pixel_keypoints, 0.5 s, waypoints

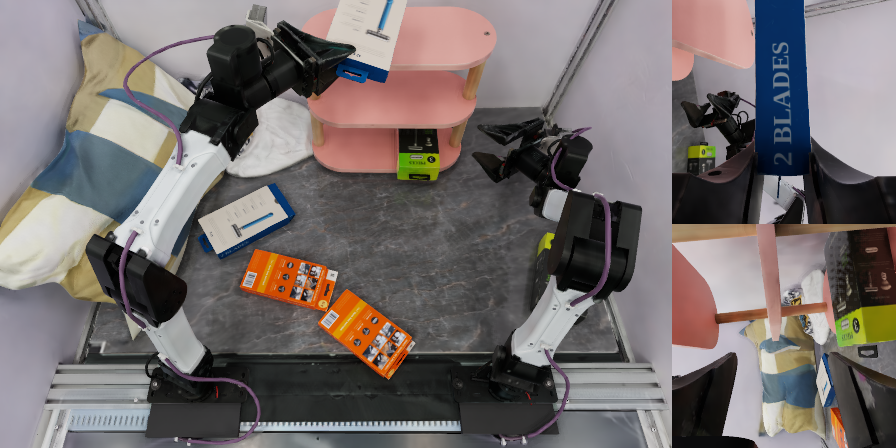R 325 -181 977, -53 -65 55, 8 60 79, 77. L 12 -274 721, 71 -60 37, 14 -39 -91, 27. Camera 944, -3 -51 -86

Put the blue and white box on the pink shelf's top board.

R687425501650351498642403503 L459265528504202554505218517
